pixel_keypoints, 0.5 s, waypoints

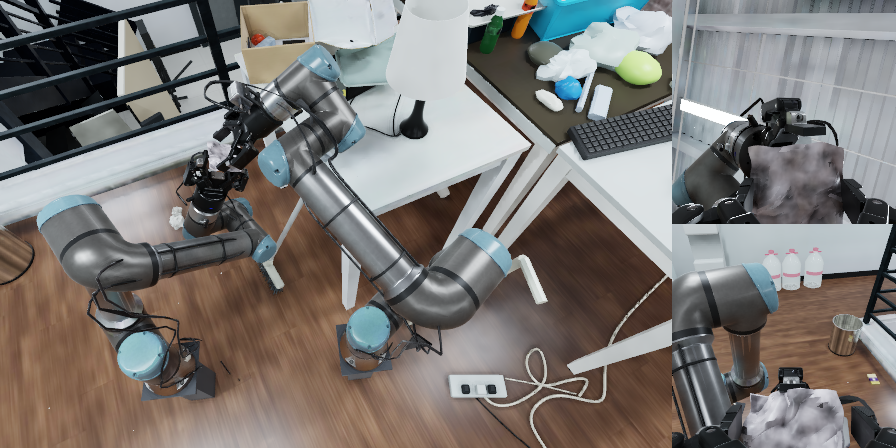R -262 -155 847, -77 48 42, -24 -83 50, 87. L -250 -150 856, 46 -56 -69, -85 -6 -52, 73. Camera 1609, 0 -52 -86

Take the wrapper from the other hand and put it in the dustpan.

R413359511377422523375388499 L377450500377398512401403489
